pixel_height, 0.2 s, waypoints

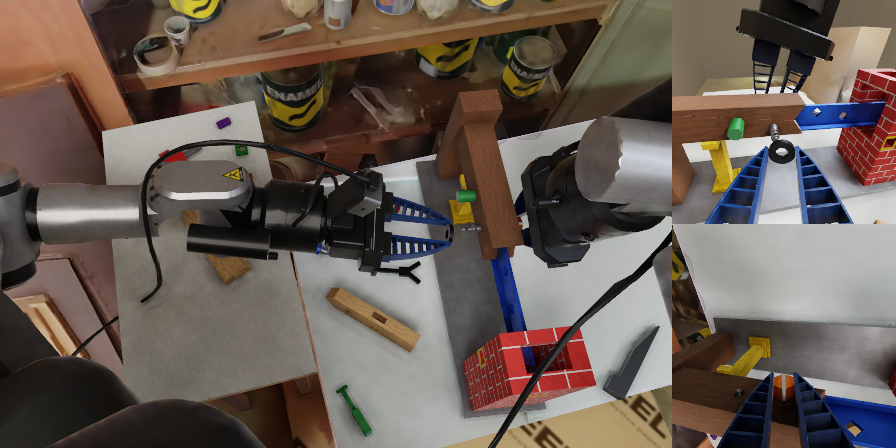R 234 645 286, -6 96 26, 10 26 -96, 19. L 133 650 274, 99 10 -9, -8 -6 -99, 27. Camera 775, 0 91 41, 100 0 0

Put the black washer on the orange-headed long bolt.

R518224131500499501481 L443232126483483493473
